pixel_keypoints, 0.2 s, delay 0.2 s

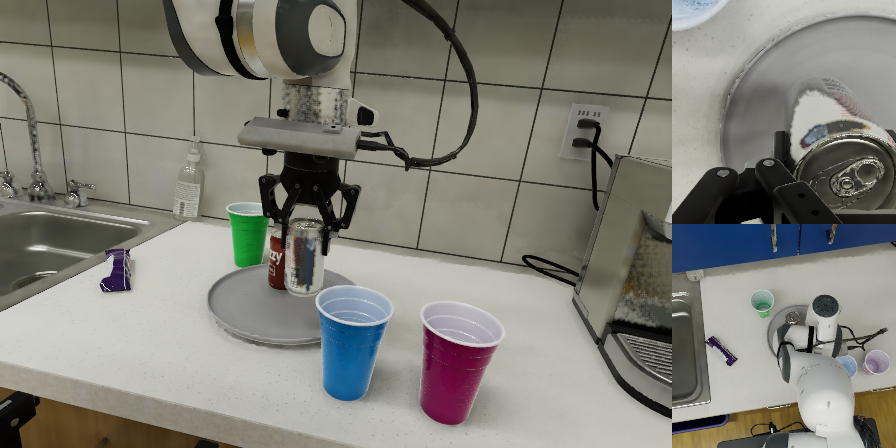R -44 31 564, -9 95 30, -97 -14 17, 58. Camera 333, 9 -95 -30

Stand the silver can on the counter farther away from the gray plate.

R544422615546535614522530601
